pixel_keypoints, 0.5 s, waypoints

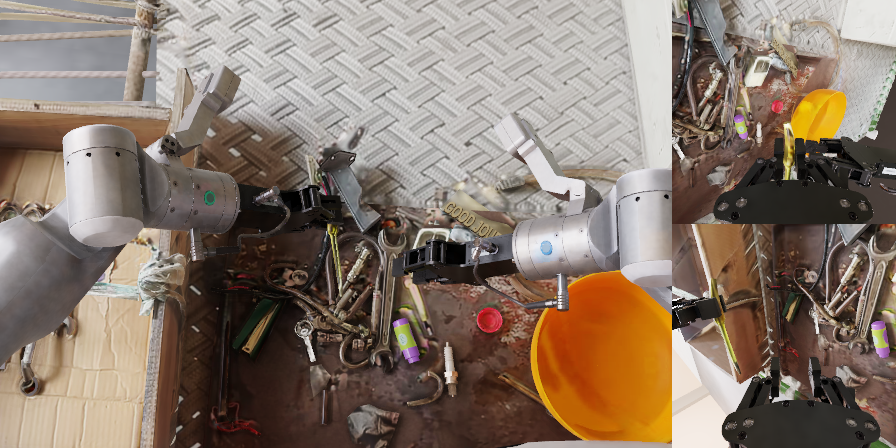R 83 48 815, -71 17 68, 70 28 65, 27. L -10 -7 810, 70 9 71, 69 -32 -65, 10. Camera 988, 0 -31 -95

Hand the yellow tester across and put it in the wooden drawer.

R660632522572630554607661537 L223450479312414515302432502
